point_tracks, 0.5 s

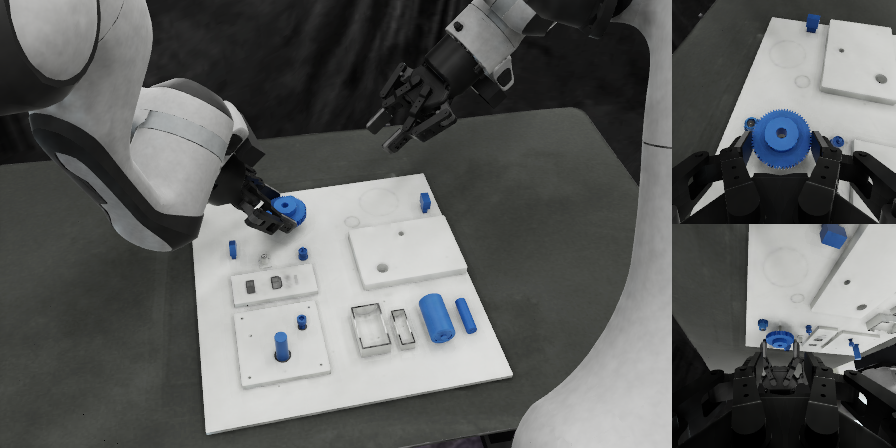R 72 -132 917, -70 67 25, 42 66 -62, 41. L -86 -21 939, 58 34 74, 42 66 -62, 57. Camera 720, 0 -69 -73
0: (447.8, 71.3, 0.887)
1: (376.4, 120.4, 0.936)
2: (396.4, 144.8, 0.898)
10: (220.0, 177.6, 0.850)
11: (287.5, 227.0, 0.915)
12: (268.7, 192.9, 0.963)

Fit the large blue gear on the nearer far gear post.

0: (447.7, 71.4, 0.887)
1: (376.4, 120.6, 0.936)
2: (396.3, 144.9, 0.898)
10: (221.8, 177.8, 0.856)
11: (283.7, 217.8, 0.933)
12: (274.7, 201.6, 0.957)
